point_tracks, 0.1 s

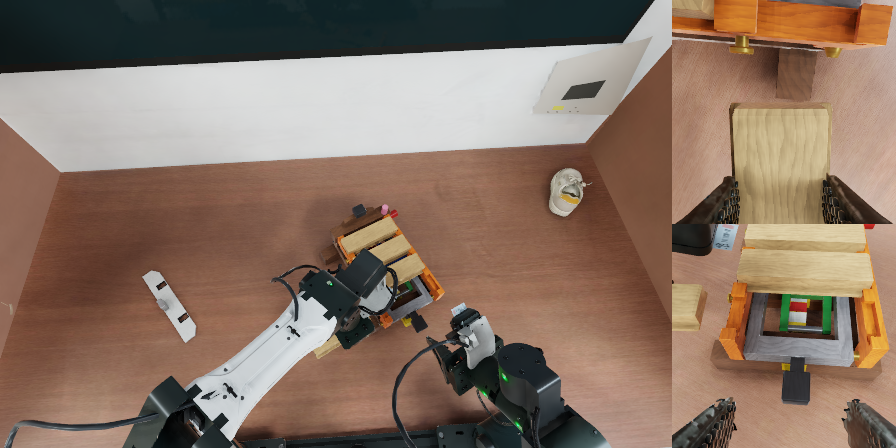R 199 203 659, -41 -34 85, 86 -44 24, 50. L 31 198 728, 17 39 91, 53 74 -42, 38. Camera 865, -1 -48 -88
0: (495.8, 380.8, 0.557)
1: (429.1, 344.6, 0.650)
2: (459.3, 324.9, 0.667)
10: (342.0, 311.7, 0.619)
11: (359.3, 333.8, 0.716)
12: (343.6, 309.6, 0.740)

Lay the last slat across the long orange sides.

0: (495.9, 380.7, 0.557)
1: (429.1, 344.6, 0.650)
2: (459.4, 324.9, 0.667)
10: (351.2, 308.1, 0.617)
11: (364.2, 322.1, 0.721)
12: (359.3, 313.3, 0.730)
